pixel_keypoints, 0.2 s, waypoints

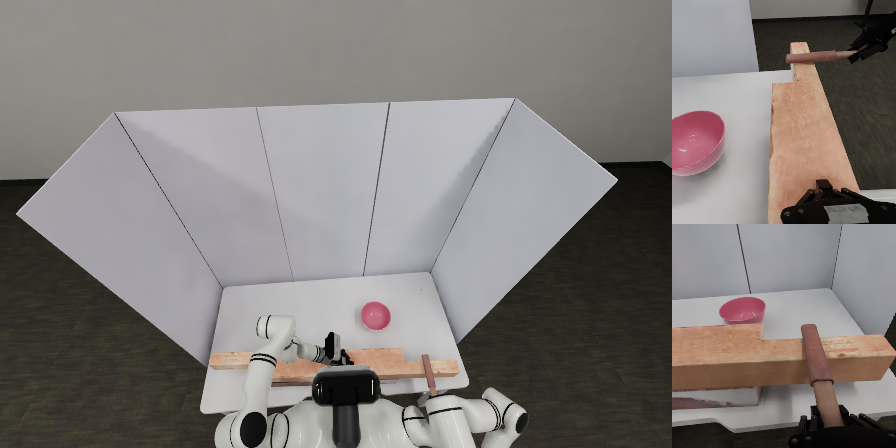R 384 683 1082, -2 -10 99, 100 -1 2, 24. L 63 585 1170, 71 45 55, 3 75 -66, 0. Camera 1421, 1 -66 -75

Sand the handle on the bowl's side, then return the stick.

R616800500600762500605762500 L495699501514711501514704501
